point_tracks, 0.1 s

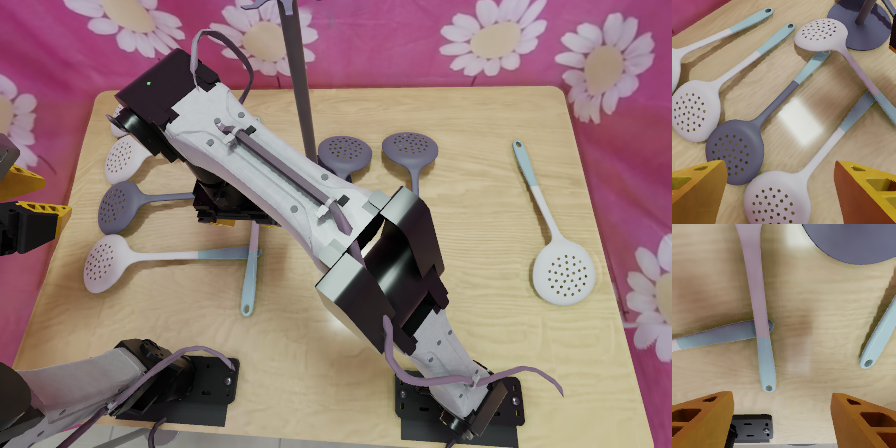R -132 -7 518, 5 45 89, 100 4 -7, 55. L -375 -34 438, 45 -22 86, 76 61 -25, 60. Camera 614, -3 -34 -94
0: (222.7, 174.2, 0.411)
1: (226.4, 218.4, 0.521)
2: (273.9, 220.3, 0.515)
10: (-98.2, 215.7, 0.334)
11: (64.0, 216.2, 0.428)
12: (30.2, 179.7, 0.448)

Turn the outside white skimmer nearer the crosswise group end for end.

0: (220.1, 172.8, 0.399)
1: (222.8, 216.9, 0.510)
2: (272.2, 219.6, 0.505)
10: (-98.1, 215.4, 0.334)
11: (64.1, 216.0, 0.428)
12: (30.3, 179.6, 0.448)
